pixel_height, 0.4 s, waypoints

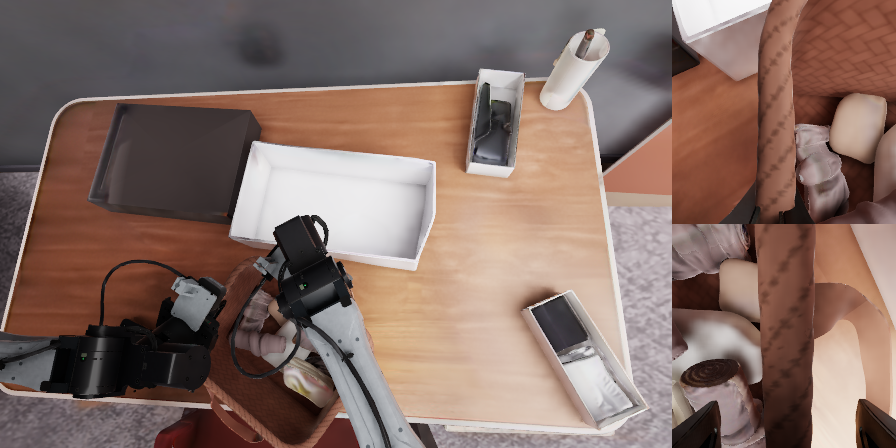R -137 711 73, -27 96 4, 58 13 81, 68. L -308 706 62, 27 79 54, 84 8 -54, 8. Camera 868, -13 95 27, 99 13 0

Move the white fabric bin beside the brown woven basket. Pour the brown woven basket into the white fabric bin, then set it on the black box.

R313296157500500501432 L218304162500500500492
